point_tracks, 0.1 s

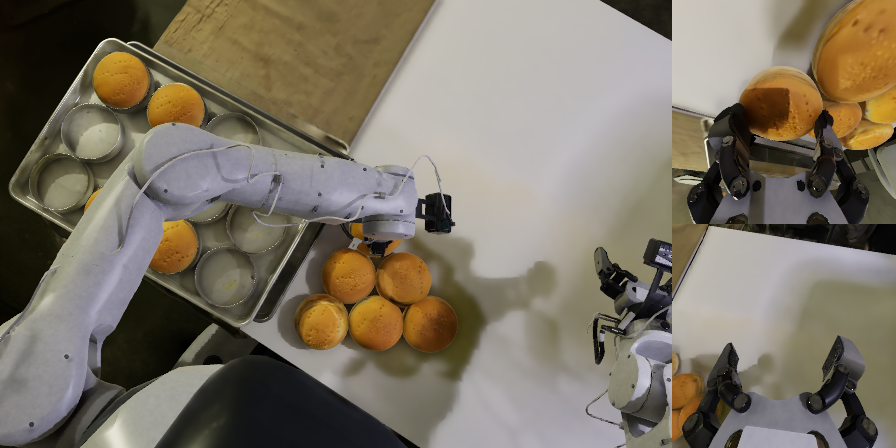R 477 57 979, 23 -68 70, 96 29 -3, 119. L 75 7 1143, 0 15 99, -2 99 -15, 84. Camera 1155, 0 -15 -99
0: (645.2, 319.0, 0.895)
1: (593.8, 246.7, 0.981)
2: (678.6, 272.6, 0.977)
10: (381.3, 217.5, 1.025)
11: (376.2, 255.9, 1.135)
12: (376.9, 200.5, 1.151)

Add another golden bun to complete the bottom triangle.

0: (645.2, 319.0, 0.895)
1: (593.4, 246.6, 0.981)
2: (679.0, 272.7, 0.977)
10: (381.4, 218.6, 1.034)
11: (376.4, 255.8, 1.145)
12: (377.1, 202.5, 1.161)
